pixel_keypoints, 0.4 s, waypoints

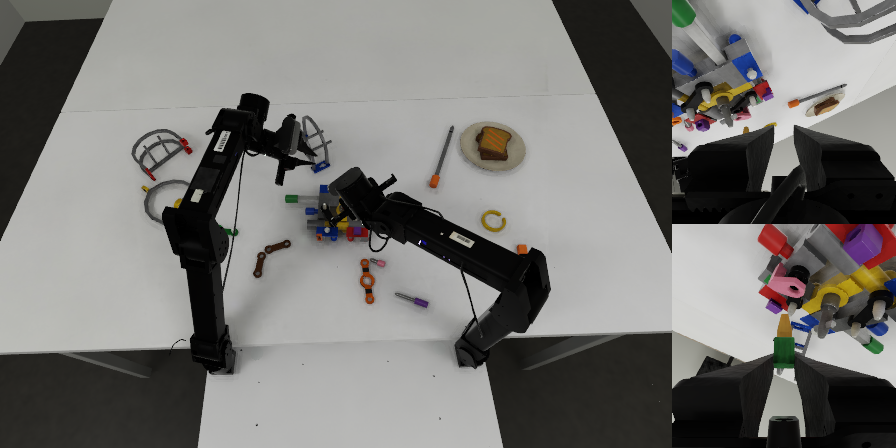R 51 -76 922, -14 -34 93, -81 57 8, 18. L -60 -161 951, 78 19 60, 18 -98 8, 19. Camera 908, -2 -49 -87

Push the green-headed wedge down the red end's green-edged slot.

R527468530516437521509442516 L433380500477394500474413500
